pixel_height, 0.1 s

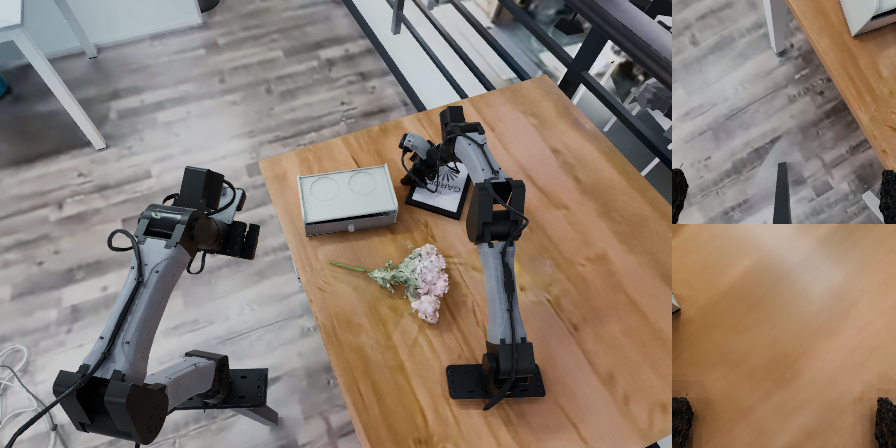R 194 937 725, -55 81 22, 38 1 93, 89. L -226 731 394, 8 91 40, 98 -1 -20, 94. Camera 952, -2 86 51, 100 2 0

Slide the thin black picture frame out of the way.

R429175015491509482501 L232239220
